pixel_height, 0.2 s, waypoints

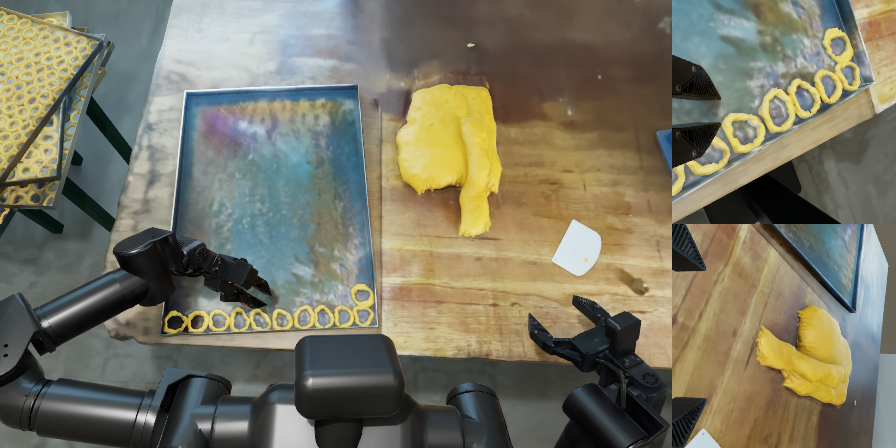R 463 973 210, -29 58 76, 94 1 35, 103. L -163 1095 250, 50 85 -17, -39 4 -92, 21. Camera 1165, 1 93 37, 100 -1 0

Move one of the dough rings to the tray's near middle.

L266301058497509505499
